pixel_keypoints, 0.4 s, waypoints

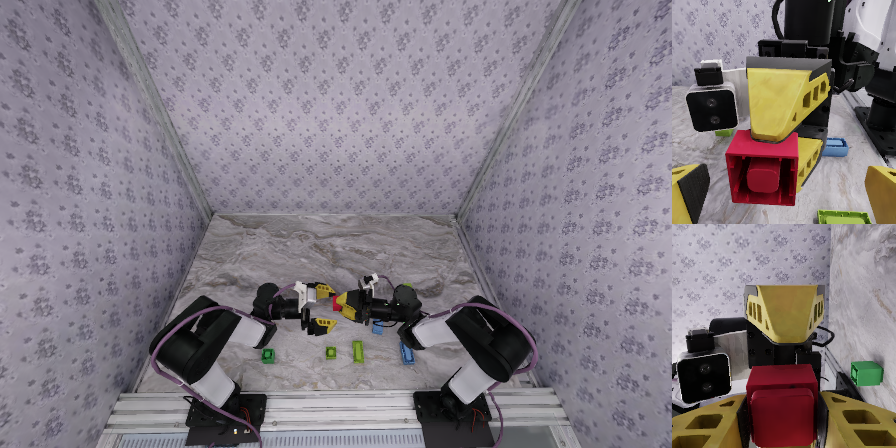R 9 231 757, -99 -10 8, -1 70 71, 31. L -7 240 753, 100 -1 7, 6 71 -70, 81. Camera 875, 3 -68 -73

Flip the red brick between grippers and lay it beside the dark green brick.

R545627501503614506503624496 L457622501498644503498599494
